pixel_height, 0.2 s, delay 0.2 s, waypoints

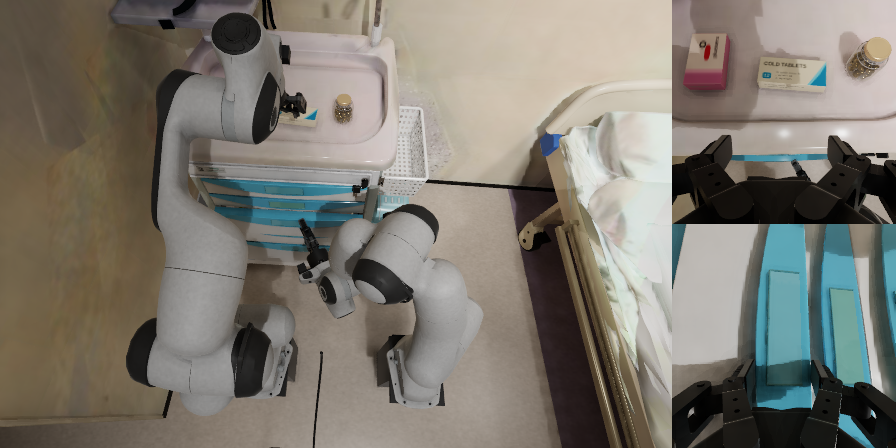R -91 1081 562, -44 -9 89, 0 -99 -10, 49. L -126 606 614, 2 89 45, 100 1 -7, 85. Camera 1250, 2 88 47, 100 -2 0

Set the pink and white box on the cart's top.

R303221168498499499460 L277116636500498499501
